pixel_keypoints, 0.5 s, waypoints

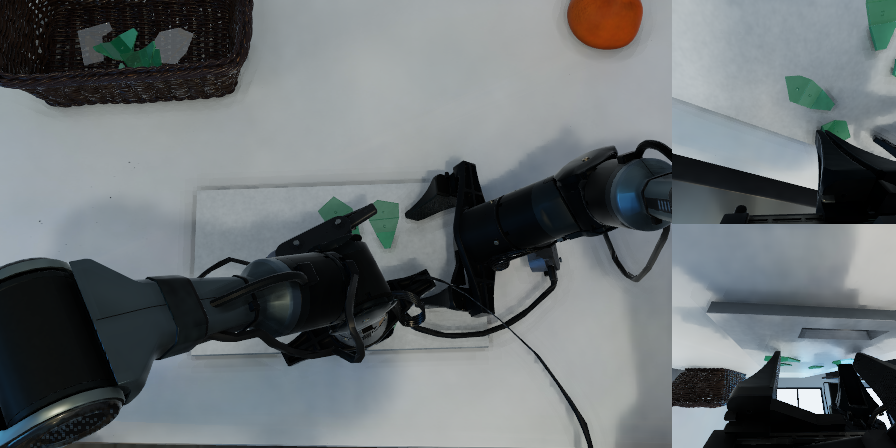R 96 35 857, -63 29 72, 6 94 -33, 95. L 28 113 834, 9 30 95, 88 -47 7, 1. Camera 851, -3 -32 -95

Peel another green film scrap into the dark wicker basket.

R679518519595499524604639522 L526580427538613438523625439
